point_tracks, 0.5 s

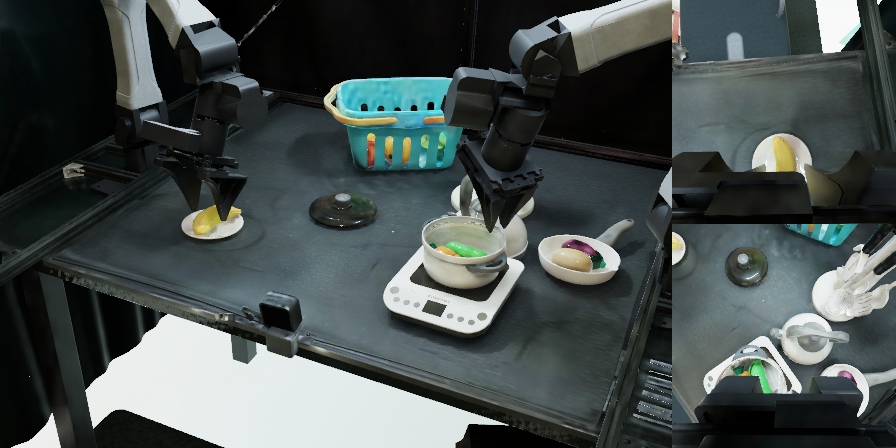R 224 -2 1123, -15 61 78, 90 -23 36, 20. L -202 -25 1304, -23 96 14, -85 -27 45, 58. Camera 656, -1 -87 -49
0: (527.2, 164.8, 1.030)
1: (485.7, 225.8, 1.116)
2: (510.1, 219.1, 1.130)
10: (225.7, 135.3, 1.287)
11: (191.2, 202.2, 1.322)
12: (229.1, 215.0, 1.286)

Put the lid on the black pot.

0: (497.3, 129.2, 1.026)
1: (453.4, 193.8, 1.108)
2: (476.1, 186.9, 1.126)
10: (225.2, 114.1, 1.267)
11: (191.3, 183.5, 1.301)
12: (229.6, 194.8, 1.264)
